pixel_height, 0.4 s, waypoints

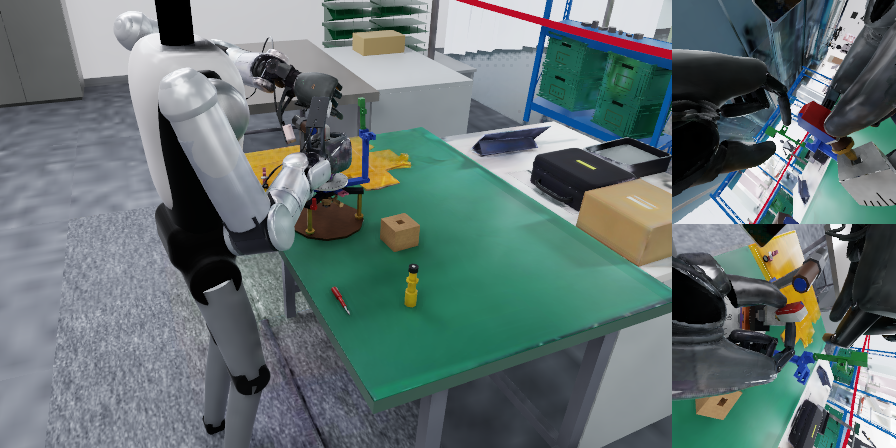R -26 515 1324, -31 11 94, 95 3 31, 16, tips 64 135 60, 40 128 141, 26 99 68, 2 107 72, -20 113 68. L 4 474 1363, 73 61 30, -43 7 90, 27, tips 50 -125 89, 6 -129 146, -8 -97 68, -29 -99 69, -49 -97 67. Camera 768, 0 51 86, 100 0 0

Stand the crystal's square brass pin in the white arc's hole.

R326136252500500500484t500500500m500500500r500500500 L337115294500500500504t500500500i500501500l500500500
